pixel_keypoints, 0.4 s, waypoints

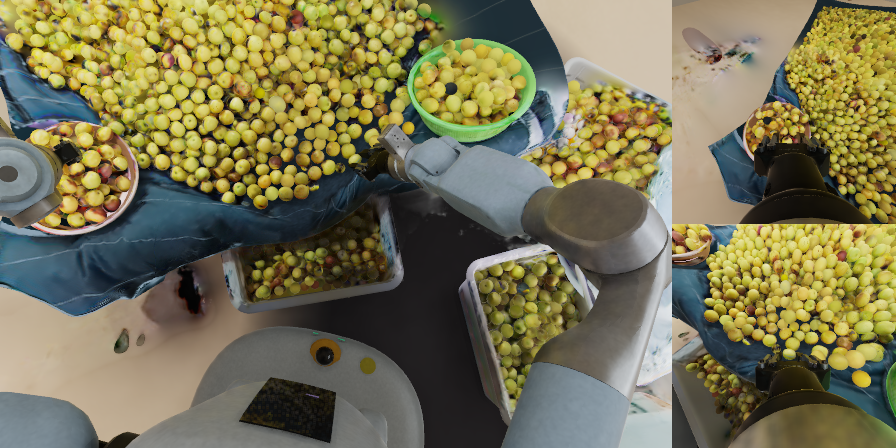R 45 -150 1059, -46 -15 87, 61 -77 19, 32. L -495 -117 815, -33 -20 92, 81 -56 17, 40. Camera 1357, 0 -24 -97

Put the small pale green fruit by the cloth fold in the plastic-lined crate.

R547408500514416502524397499 L212412500245390501213418500
